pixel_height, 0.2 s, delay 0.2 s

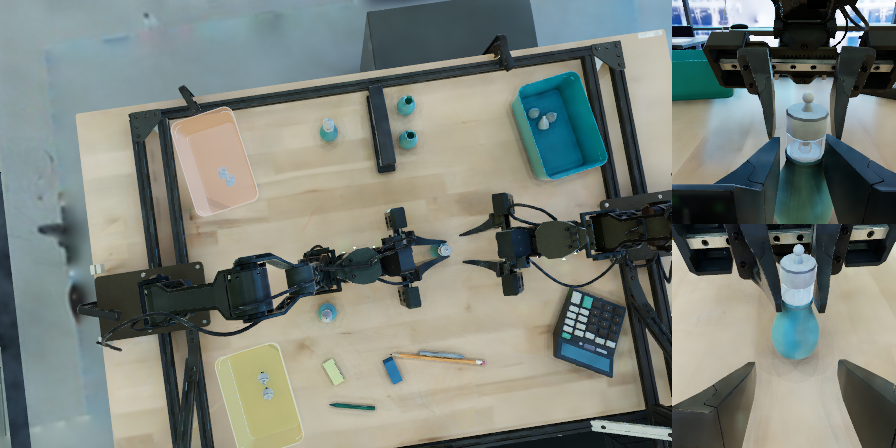R 254 964 15, -85 51 -8, -10 0 100, 46. L 196 950 8, 98 11 17, 17 2 -99, 22. Camera 1009, 0 100 6, 100 0 0

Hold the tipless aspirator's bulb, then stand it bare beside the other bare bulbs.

R461248035500500503501 L440251058500500500483
